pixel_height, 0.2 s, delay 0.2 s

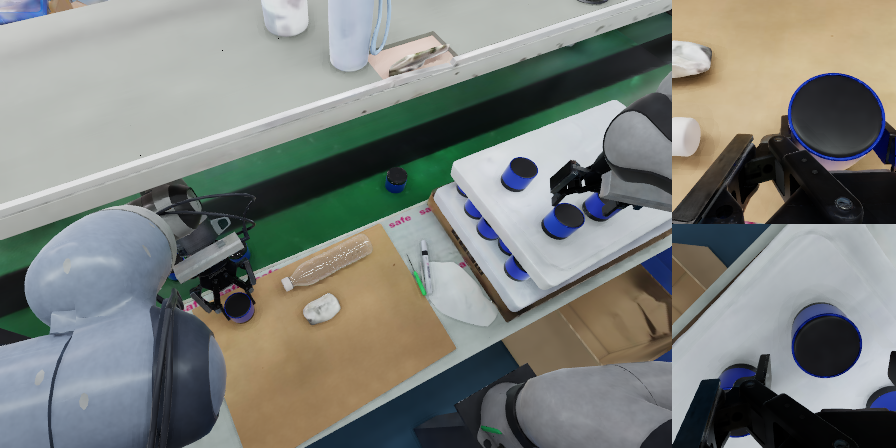R 461 577 370, 0 100 0, -97 0 25, 88. L -218 801 244, 41 72 -57, -82 1 -58, 59. Camera 852, 0 87 50, 100 0 0

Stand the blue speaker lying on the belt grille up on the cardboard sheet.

R578208275500500500500 L239308054497501500460
